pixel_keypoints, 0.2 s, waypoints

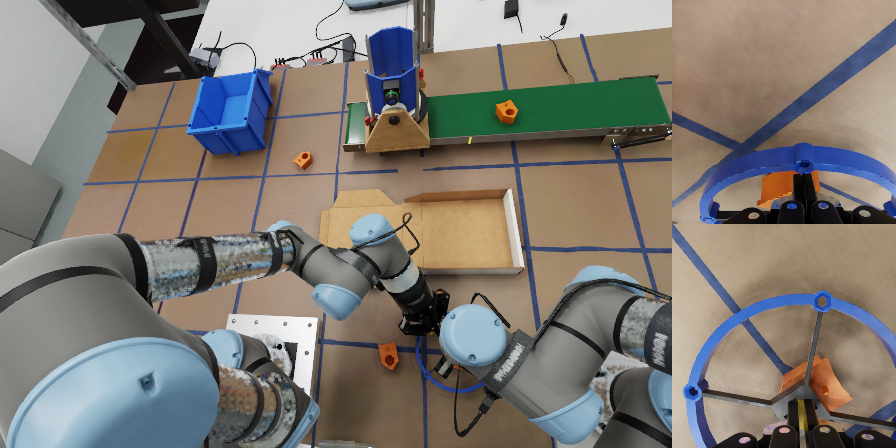R 251 266 724, 21 41 89, -64 75 -19, 7. L 224 237 757, 52 72 46, 78 -62 11, 3. Camera 859, -22 -41 -89

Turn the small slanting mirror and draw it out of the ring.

R624679500623685495615690504 L578609500603656500598664500
